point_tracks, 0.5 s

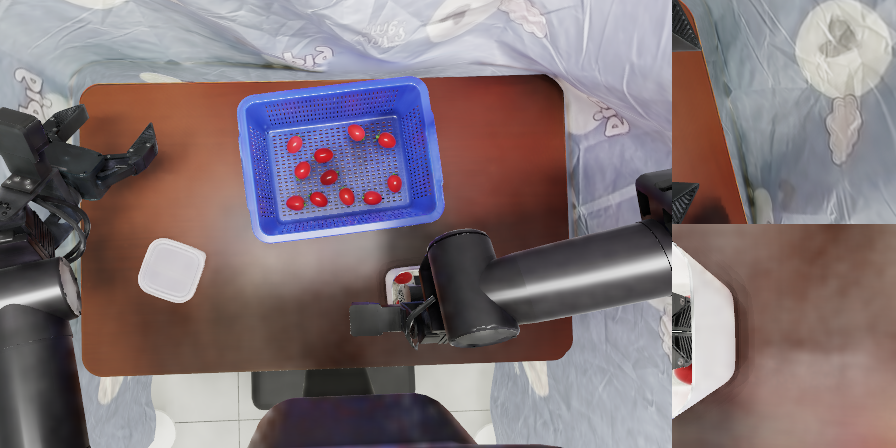R 138 142 758, -4 3 100, -4 -100 3, 0. L -344 -177 619, 17 -76 62, 96 26 5, 103. Camera 788, 3 -2 -100
0: (421.0, 306.9, 0.638)
1: (405.5, 300.6, 0.758)
2: (405.0, 290.5, 0.759)
10: (80.6, 163.7, 0.544)
11: (161.6, 125.1, 0.622)
12: (86.5, 104.4, 0.616)

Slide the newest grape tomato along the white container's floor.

0: (418.8, 294.7, 0.642)
1: (406.0, 304.0, 0.756)
2: (404.6, 293.9, 0.761)
